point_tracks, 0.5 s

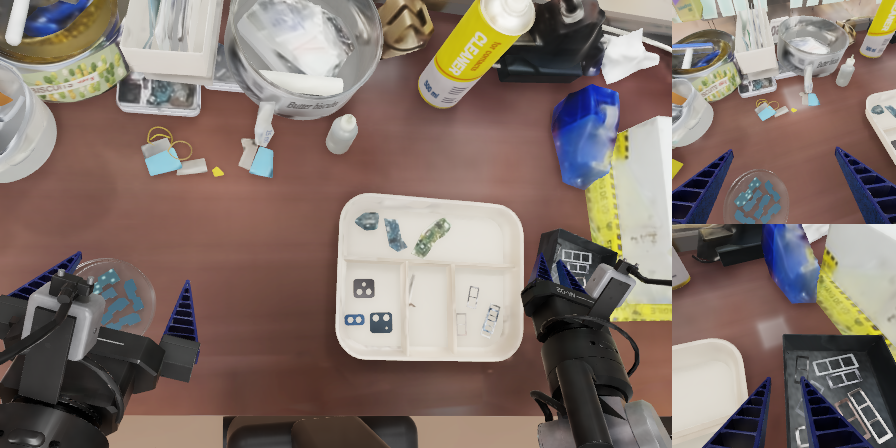R 327 57 760, 13 -69 71, 93 33 15, 31. L -198 49 484, 9 -69 72, 95 28 15, 103. Camera 720, 20 -13 -97
0: (567.1, 327.7, 0.674)
1: (536.5, 256.2, 0.756)
2: (565.8, 266.9, 0.764)
10: (73.5, 389.6, 0.397)
11: (194.5, 291.1, 0.493)
12: (65.7, 257.8, 0.475)

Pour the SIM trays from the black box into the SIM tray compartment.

0: (566.4, 325.2, 0.677)
1: (545.5, 257.6, 0.761)
2: (556.8, 261.9, 0.764)
